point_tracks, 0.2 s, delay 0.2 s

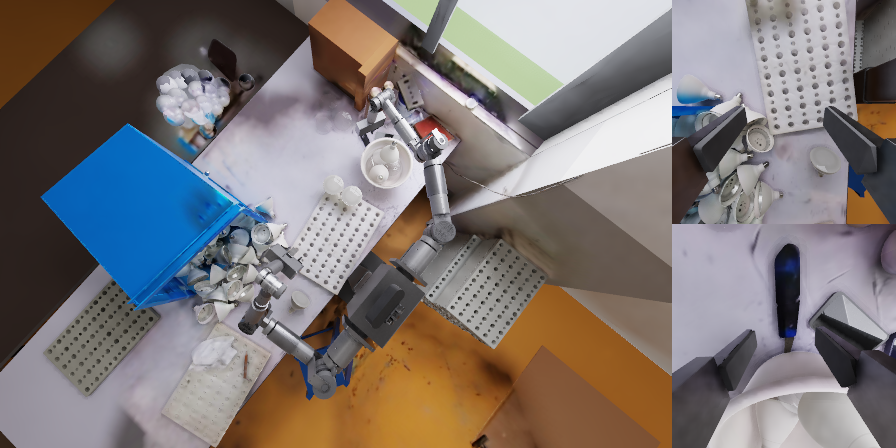R 183 -519 1456, 1 11 99, 90 -42 4, 48. L -189 135 1150, 22 -15 96, 76 65 -7, 62. Camera 1511, 0 -11 -99
0: (370.2, 123.9, 1.336)
1: (362.3, 136.7, 1.454)
2: (372.9, 131.8, 1.457)
10: (283.7, 261.3, 1.035)
11: (301.3, 259.5, 1.147)
12: (288.0, 247.7, 1.153)

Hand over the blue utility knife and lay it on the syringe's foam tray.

0: (370.4, 127.6, 1.371)
1: (362.5, 139.5, 1.489)
2: (372.8, 134.8, 1.492)
10: (283.7, 261.2, 1.035)
11: (301.2, 259.3, 1.148)
12: (288.2, 247.8, 1.153)
